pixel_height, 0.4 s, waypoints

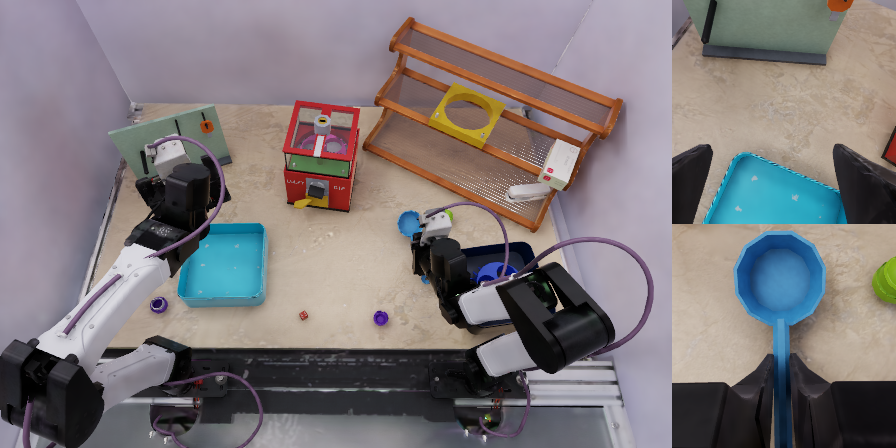R 208 929 453, -18 45 87, 98 -1 21, 11. L -281 748 489, -35 42 84, 91 -7 41, 90. Camera 963, 2 88 48, 100 -2 0

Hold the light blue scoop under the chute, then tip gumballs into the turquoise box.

R361260035463471487489 L190189215
